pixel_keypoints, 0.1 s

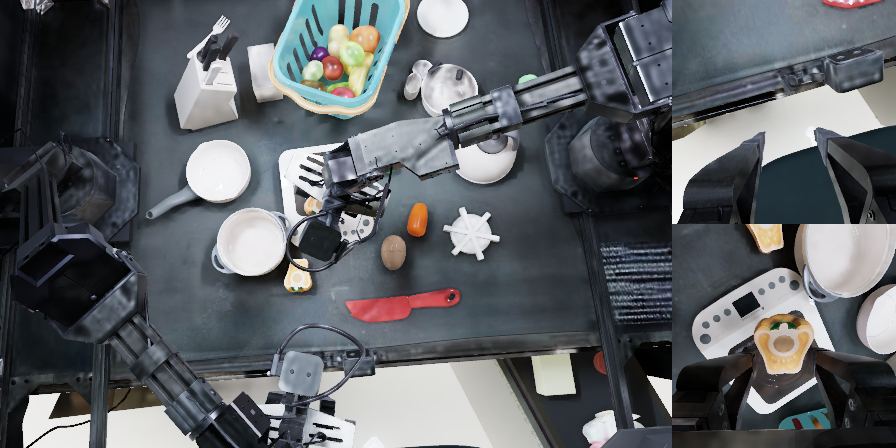R -21 -41 755, -27 18 95, -90 -39 -18, 42. L -45 258 700, 9 -12 99, 99 14 -7, 38. Camera 828, -1 -22 -98

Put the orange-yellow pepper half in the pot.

R492448482481482481458468483 L446838505477768506442762503
